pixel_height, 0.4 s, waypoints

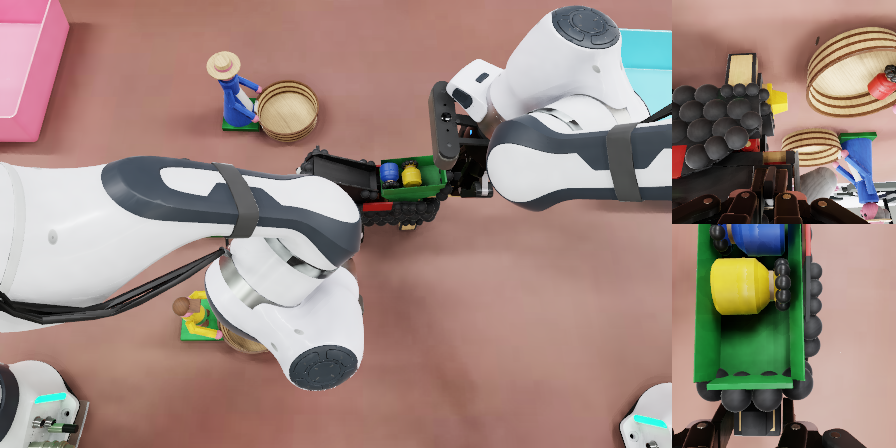R 185 754 369, -17 99 0, -2 0 100, 36. L -42 741 313, -6 65 76, -100 -7 -1, 6. Camera 896, -2 93 36, 100 2 0

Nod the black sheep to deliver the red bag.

R457179148500500500510 L319210154500500500494
